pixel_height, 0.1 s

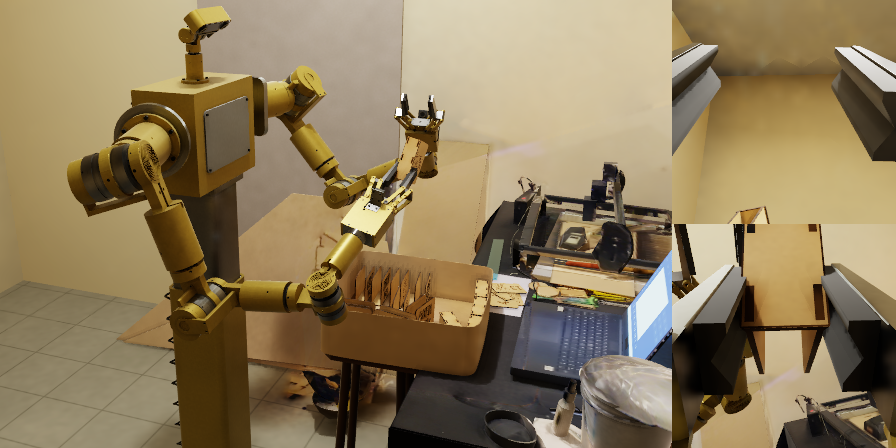R 157 486 1682, 50 -41 76, 87 19 -46, 28. L 203 358 1889, -17 -70 -70, -97 -1 25, 55. Camera 903, 0 34 94, 100 0 0

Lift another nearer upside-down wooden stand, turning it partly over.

R397159450517499494490 L417100545500500500501
